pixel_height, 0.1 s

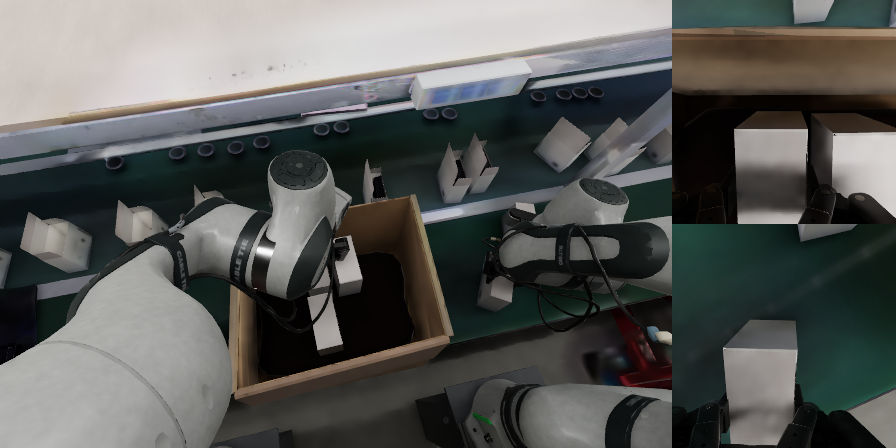R 402 781 233, -5 99 -13, 94 0 -35, 49. L -45 666 234, 0 100 1, 98 0 20, 56. Camera 852, 0 89 45, 100 0 0

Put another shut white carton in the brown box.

R508274125499496500499 L309261233500500500524
